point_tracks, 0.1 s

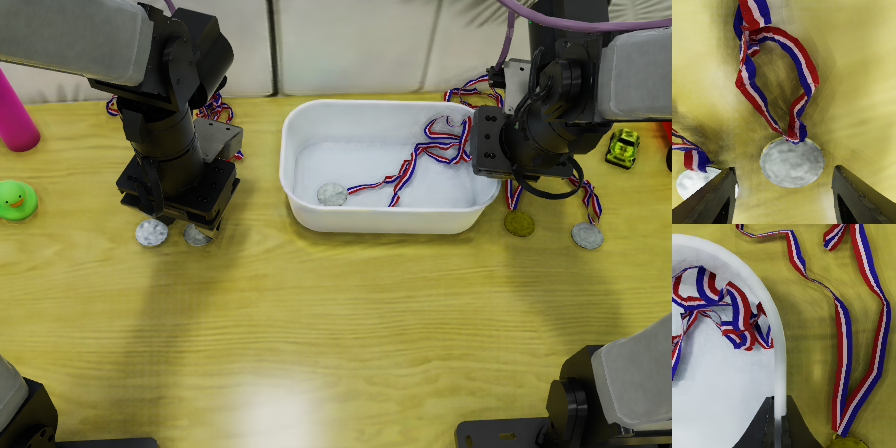R 178 -71 651, -14 14 98, 99 9 13, 2. L -161 -2 634, -3 54 84, 95 28 -14, 51. Camera 556, 3 -55 -84
0: (541.8, 131.6, 0.534)
1: (481.1, 161.4, 0.650)
2: (499.4, 163.4, 0.653)
10: (169.0, 153.1, 0.533)
11: (221.0, 231.3, 0.629)
12: (163.4, 213.8, 0.639)

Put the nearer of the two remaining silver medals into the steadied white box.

0: (541.5, 131.9, 0.534)
1: (481.9, 161.7, 0.650)
2: (498.4, 163.5, 0.653)
10: (173.6, 164.0, 0.544)
11: (223.8, 240.6, 0.639)
12: (166.5, 222.4, 0.650)
